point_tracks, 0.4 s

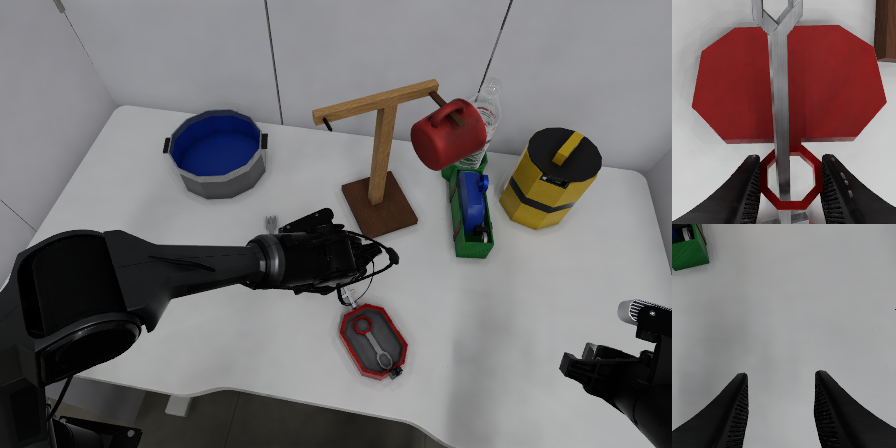R 321 159 504, 19 -8 98, 95 27 -17, 33. L 6 80 717, 8 20 98, 90 -44 2, 31. Camera 716, 0 -53 -85
0: (666.1, 410.4, 0.387)
1: (585.6, 351.7, 0.509)
2: (633.3, 366.1, 0.500)
10: (333.5, 263.8, 0.600)
11: (353.3, 265.4, 0.718)
12: (326.0, 278.7, 0.717)

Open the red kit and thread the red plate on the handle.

0: (666.1, 410.5, 0.387)
1: (585.1, 351.6, 0.509)
2: (633.5, 366.2, 0.500)
10: (343.7, 277.9, 0.601)
11: (359.1, 271.6, 0.722)
12: (325.4, 288.4, 0.717)
